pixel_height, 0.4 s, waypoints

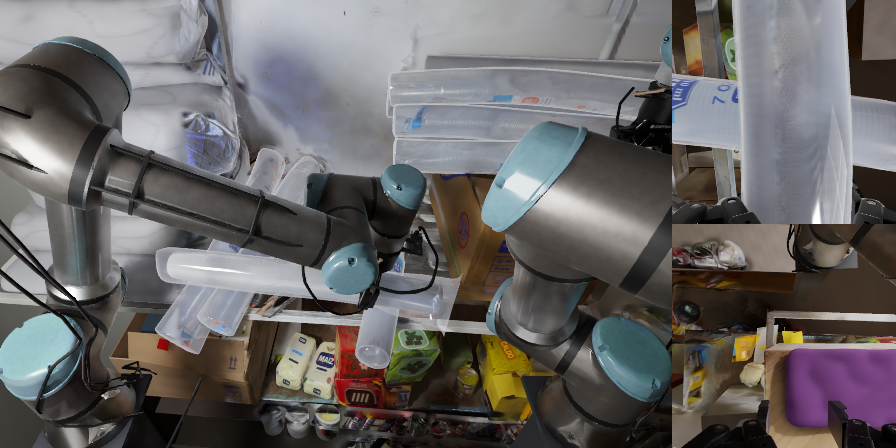R 561 424 646, 0 100 0, -100 0 5, 51. L 54 667 561, -18 98 9, -13 7 -99, 69. Camera 771, -1 65 76, 100 1 0

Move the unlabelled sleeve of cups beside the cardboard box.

R631173348500500500499 L363283148501503511459
